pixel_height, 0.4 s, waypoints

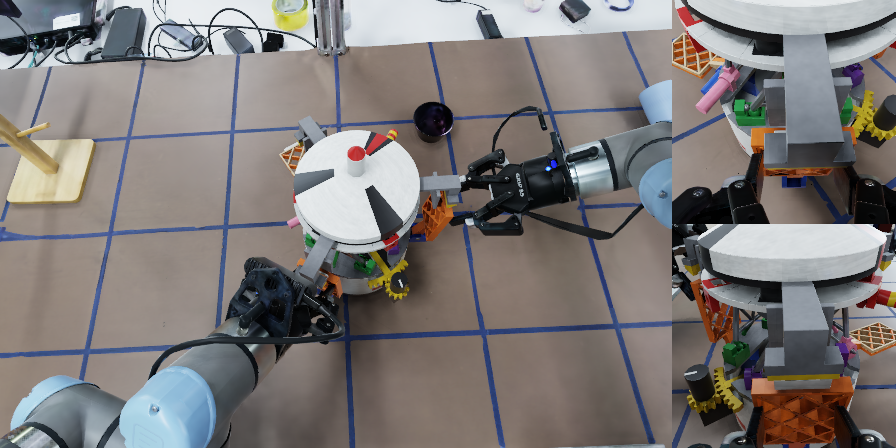R 163 628 320, -88 47 -3, -3 0 100, 52. L -62 620 189, 34 71 62, 88 -1 -47, 53. Camera 803, -4 91 42, 100 4 0

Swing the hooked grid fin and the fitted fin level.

R445205179501499500501 L312285183500500500499
